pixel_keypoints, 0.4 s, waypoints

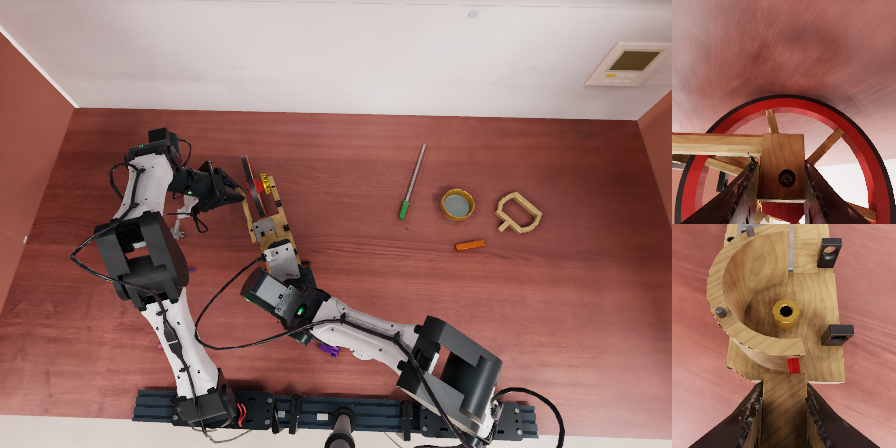R -108 105 873, -22 -28 93, 94 -31 12, 20. L -237 -72 956, 63 14 76, -34 -83 44, 25. Camera 934, -1 -38 -93

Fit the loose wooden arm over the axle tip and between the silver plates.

R457610499446575501454571498 L356436493400447488402457500
